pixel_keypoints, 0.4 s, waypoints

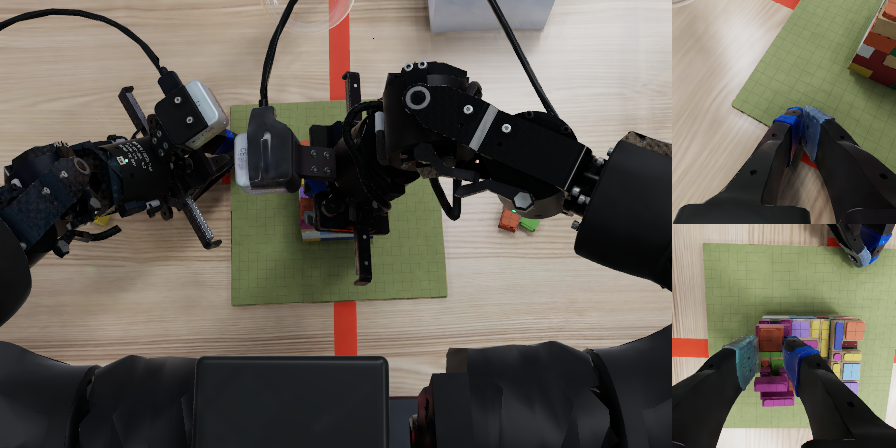R -18 -16 810, -39 27 88, -5 -96 28, 14. L -87 -70 897, 71 -23 67, 50 83 -25, 0. Camera 849, -1 -29 -96

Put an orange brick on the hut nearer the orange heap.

R540396494479510492477423497 L302416495414397498405371498
